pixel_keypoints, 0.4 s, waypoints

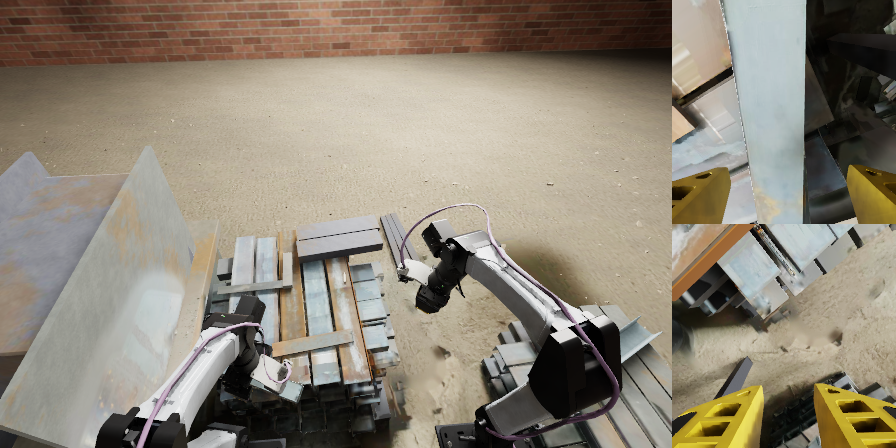R 225 194 780, -18 62 76, 47 -62 62, 29. L -199 370 744, 1 72 70, -32 66 -68, 65. Camera 858, -1 -70 -71

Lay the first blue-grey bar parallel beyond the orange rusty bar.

R609579500585622503590604497 L411700535413756532430702534
